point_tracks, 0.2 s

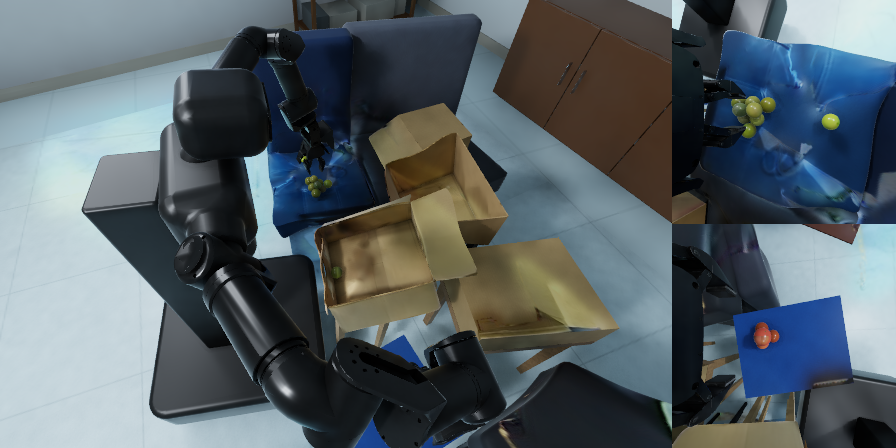R 209 427 818, -1 60 80, -30 -77 57, 105. L -88 -224 1447, 4 68 74, 90 -35 28, 46. Camera 1126, 0 -60 -80
0: (437.6, 396.4, 0.722)
1: (437.8, 436.3, 0.783)
2: (414.0, 379.5, 0.853)
10: (312.3, 145.5, 1.359)
11: (322.0, 167.5, 1.456)
12: (307.5, 172.3, 1.438)

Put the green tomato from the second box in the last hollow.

0: (437.7, 396.3, 0.722)
1: (437.8, 436.3, 0.783)
2: (414.1, 379.5, 0.853)
10: (309.3, 137.8, 1.389)
11: (317.8, 157.1, 1.497)
12: (303.2, 163.7, 1.472)
